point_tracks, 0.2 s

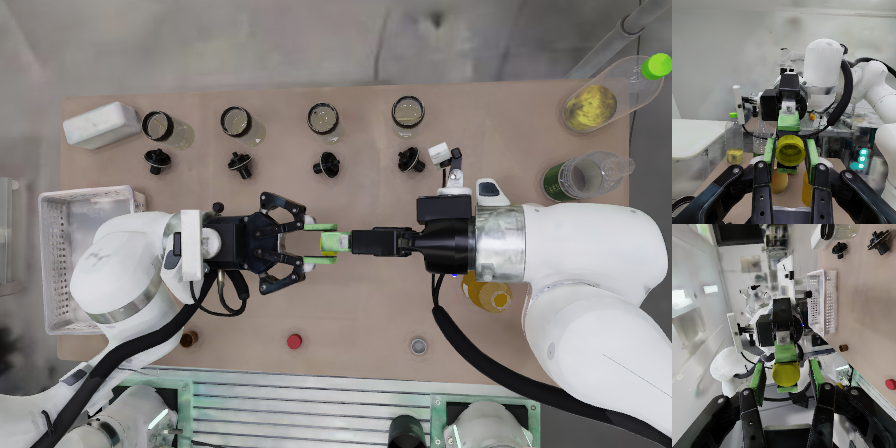R 1 21 539, -95 -1 31, 31 2 95, 48. L -13 25 541, 95 0 -30, -1 100 -3, 31. Camera 852, -14 -1 -99
0: (432.1, 242.2, 0.502)
1: (327.9, 240.8, 0.507)
2: (344.2, 240.1, 0.571)
10: (243.5, 242.5, 0.578)
11: (325.8, 263.5, 0.541)
12: (326.1, 223.7, 0.542)

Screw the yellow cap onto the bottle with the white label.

0: (432.8, 242.1, 0.502)
1: (329.1, 240.5, 0.508)
2: (344.3, 239.9, 0.569)
10: (243.6, 242.5, 0.578)
11: (326.0, 251.4, 0.541)
12: (326.1, 235.7, 0.541)
